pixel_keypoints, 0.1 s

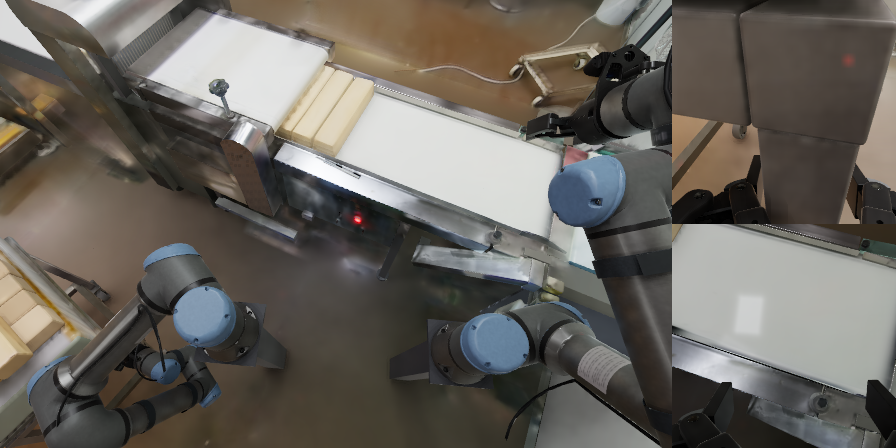R 431 -172 652, 3 -4 100, 99 10 -2, 88. L -813 440 1200, -87 -14 46, 36 -82 43, 53. Camera 920, 2 -46 -89

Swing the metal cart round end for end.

R759348500685369500742376500 L302689504288661501277686506
